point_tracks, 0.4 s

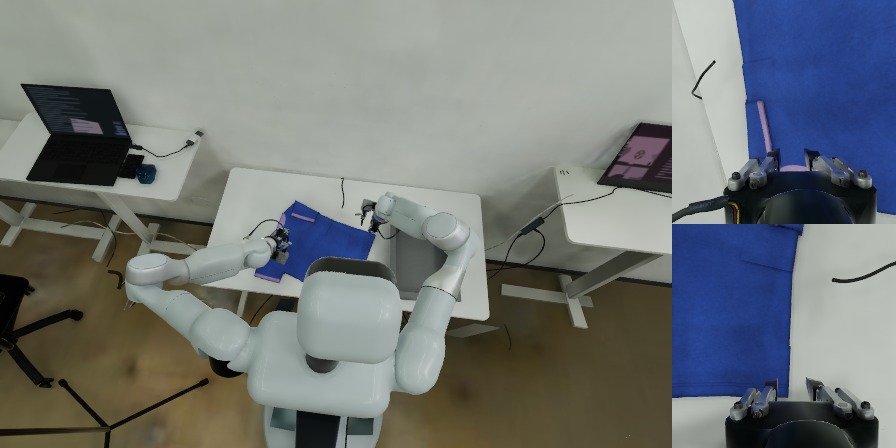R 148 15 1576, -16 26 95, 33 -90 29, 36. L -204 39 1545, 23 -20 95, -41 87 29, 29. Camera 1466, 2 -47 -88
0: (378.1, 219.9, 1.462)
1: (368.7, 233.3, 1.568)
2: (372.6, 221.6, 1.584)
10: (275.9, 240.4, 1.431)
11: (284.9, 238.4, 1.552)
12: (289.3, 228.3, 1.538)

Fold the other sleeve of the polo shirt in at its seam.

10: (267.5, 241.3, 1.395)
11: (276.8, 247.7, 1.512)
12: (281.4, 236.4, 1.512)
